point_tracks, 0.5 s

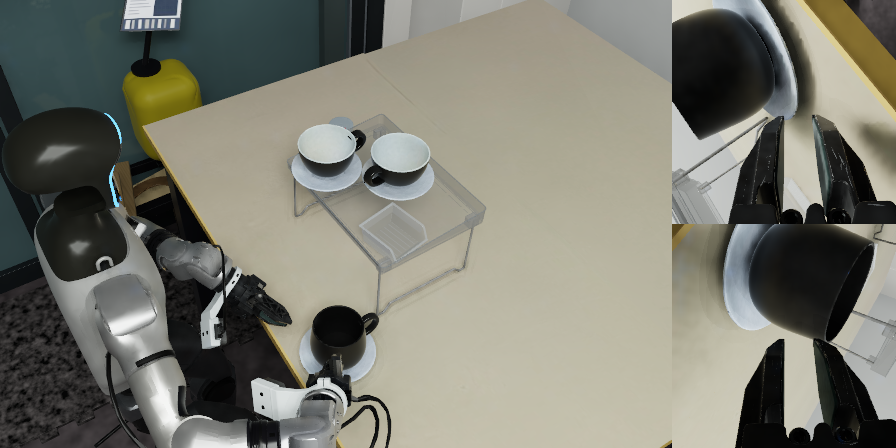R 0 222 1066, 12 -21 97, -8 -98 -20, 17. L -89 165 1184, 76 59 27, -51 29 81, 16. Camera 1020, 1 -68 -73
0: (325.3, 405.2, 0.950)
1: (336.8, 380.0, 1.070)
2: (334.9, 357.7, 1.063)
10: (226.9, 280.9, 1.152)
11: (278.9, 322.7, 1.199)
12: (288.5, 318.9, 1.170)

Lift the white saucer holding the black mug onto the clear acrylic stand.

0: (315.9, 422.3, 0.967)
1: (329.3, 396.3, 1.087)
2: (327.6, 374.8, 1.080)
10: (225.3, 286.0, 1.150)
11: (277.9, 327.4, 1.196)
12: (287.1, 323.9, 1.167)
